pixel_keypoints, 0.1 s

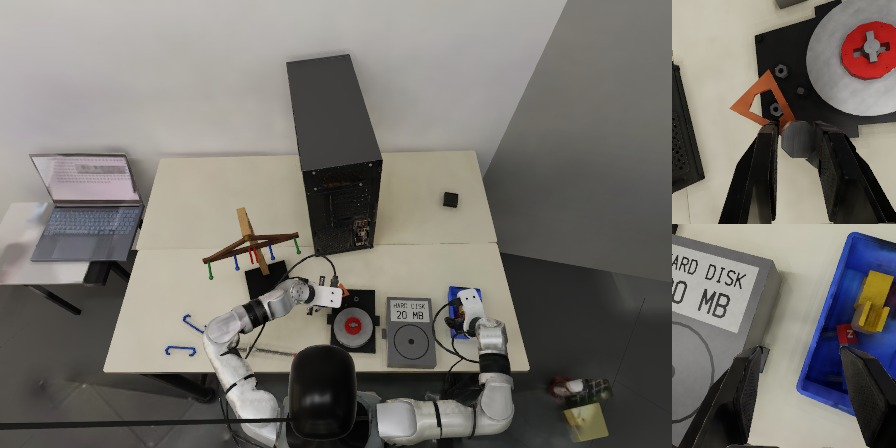R 324 257 1074, -22 3 98, 96 -18 22, 48. L -11 207 1092, 56 24 79, -13 97 -21, 21. Camera 1147, -3 -53 -85

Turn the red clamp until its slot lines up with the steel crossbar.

R628655500588640495615629502 L464616490493619494494608488
